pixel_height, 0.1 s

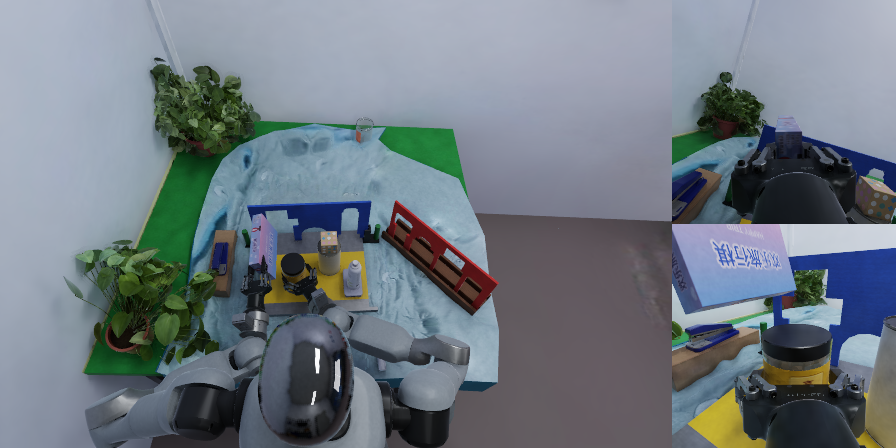R -149 1301 662, -52 27 81, 84 0 54, 84. L -235 1110 596, -5 0 100, 95 -31 5, 32. Camera 1397, 1 84 55, 100 -1 0

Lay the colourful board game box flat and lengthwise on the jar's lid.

R282264110501499501459 L258258296501500484468
